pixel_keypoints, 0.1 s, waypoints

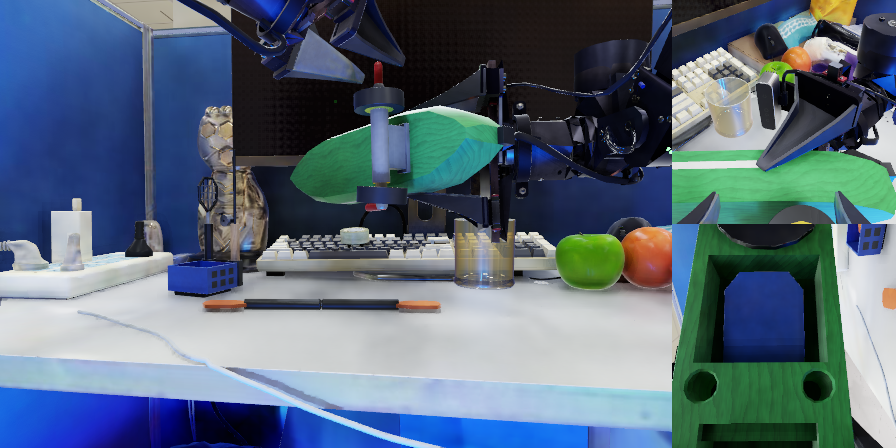R 77 -67 493, -98 1 19, 0 100 -6, 76. L 33 -145 464, 79 36 50, 55 -4 -84, 56. Camera 111, 0 -100 -4

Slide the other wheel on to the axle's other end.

R712363500579326491580411504 L415156531554246523503285528
